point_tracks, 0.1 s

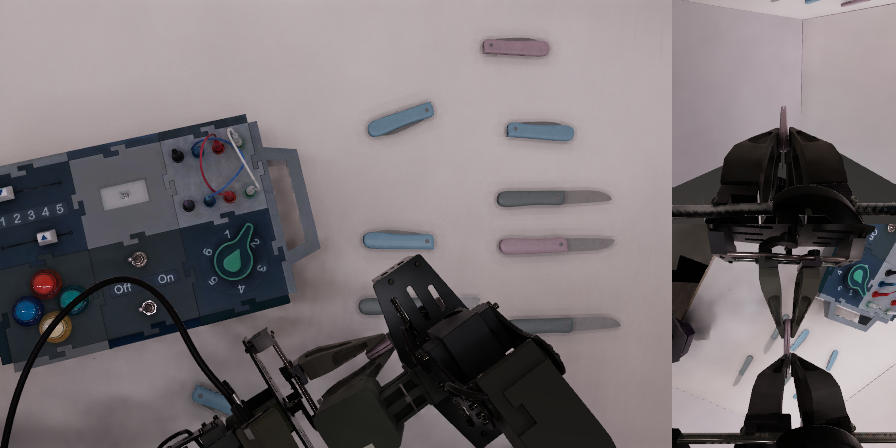R 70 100 611, -16 4 99, -53 -84 -6, 3. L 41 119 643, 84 -52 12, -53 -85 2, 8. Camera 844, 11 -9 -99
0: (457.7, 355.2, 0.492)
1: (420.0, 345.1, 0.611)
2: (406.5, 323.8, 0.610)
10: (271.4, 417.8, 0.628)
11: (370.8, 335.4, 0.643)
12: (386.6, 360.8, 0.642)

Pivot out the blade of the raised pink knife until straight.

0: (498.4, 341.5, 0.484)
1: (449.8, 325.6, 0.603)
2: (438.6, 306.9, 0.601)
10: (270.4, 417.4, 0.629)
11: (371.4, 338.1, 0.645)
12: (382.6, 355.8, 0.645)
